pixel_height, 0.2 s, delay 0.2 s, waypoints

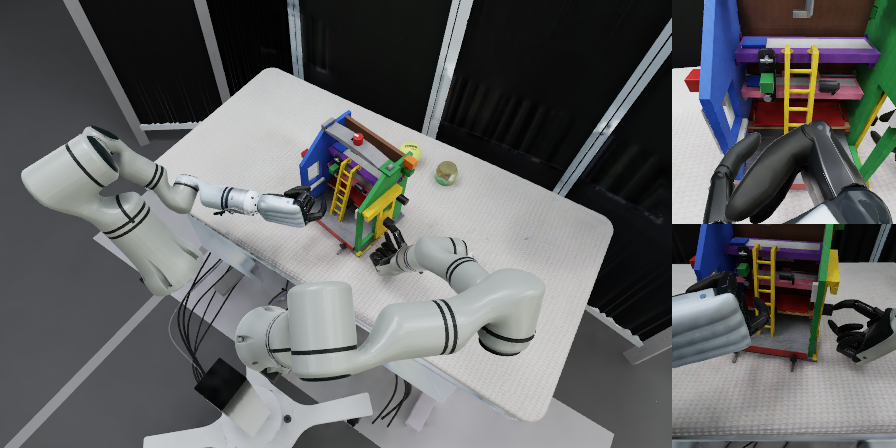R 127 902 578, -1 0 100, 0 100 0, 30, tips -17 96 111, -33 122 134, -29 87 77, -41 86 60, -60 81 54. L -48 820 625, 64 41 65, 71 -1 -70, 44, tips 19 90 118, 42 125 140, 36 84 80, 48 85 63, 64 81 53. Camera 976, 0 83 55, 100 0 0

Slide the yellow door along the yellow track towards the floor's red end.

R389223075500500500505t501501498i500498500m500500500 L292186175500500501507t500500499i500499500l500500500
